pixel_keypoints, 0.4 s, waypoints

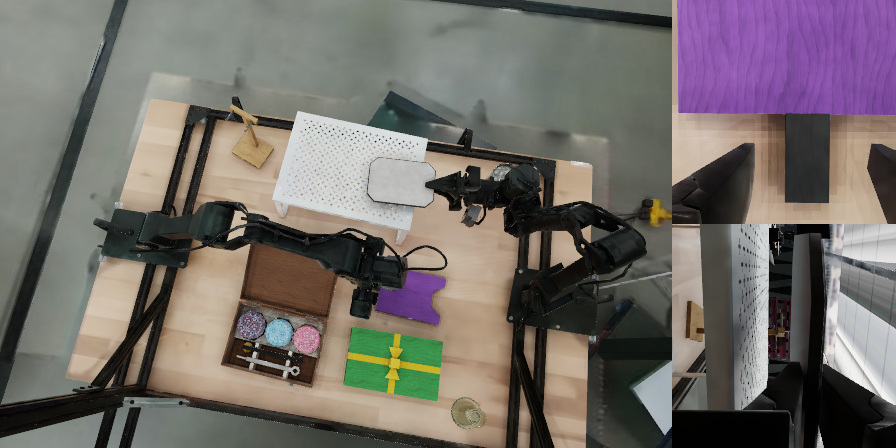R 212 -86 1023, -99 -11 3, 0 -27 -96, 5. L 92 145 1107, 30 33 90, -23 94 -27, 43. Camera 1147, 0 -27 -96

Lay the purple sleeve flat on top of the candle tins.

R647452499593445496594441502 L524574528535607526539575524
